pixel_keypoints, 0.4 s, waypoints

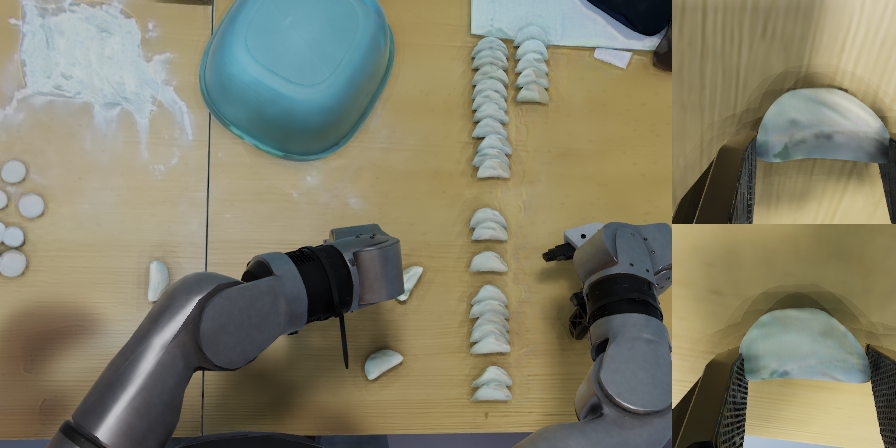R 293 118 877, -2 50 87, 95 -25 16, 40. L 1 62 857, -10 19 98, -15 -97 17, 40. Camera 865, 10 -17 -98

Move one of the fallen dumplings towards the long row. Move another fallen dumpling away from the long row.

R795585489736664491780644490 L514560489498544490504618491
